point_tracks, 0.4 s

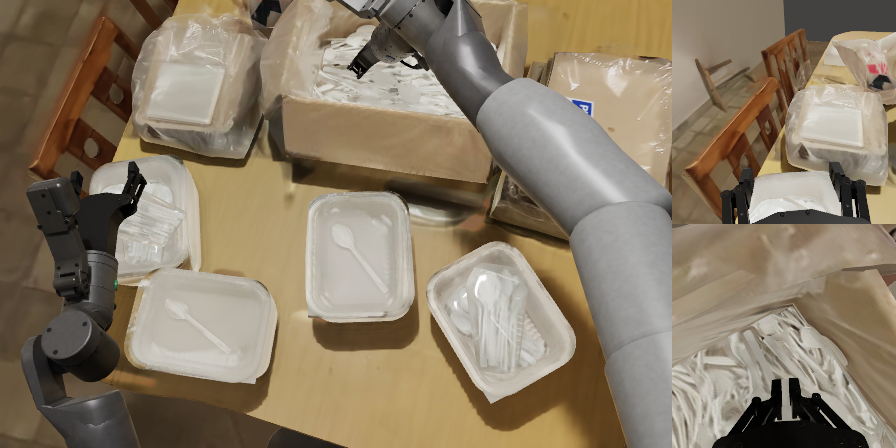R 40 -265 969, -23 -9 97, 62 -78 7, 7. L -316 -67 829, -11 -82 56, 99 -16 -4, 72. Camera 916, -9 -32 -94
0: (384.1, 43.3, 0.852)
1: (355.9, 64.8, 0.968)
2: (366.5, 51.8, 0.970)
10: (95.3, 248.6, 0.762)
11: (137.9, 169.3, 0.828)
12: (72.3, 180.3, 0.831)

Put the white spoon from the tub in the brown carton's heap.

0: (383.1, 46.4, 0.860)
1: (356.9, 65.4, 0.976)
2: (364.7, 56.0, 0.978)
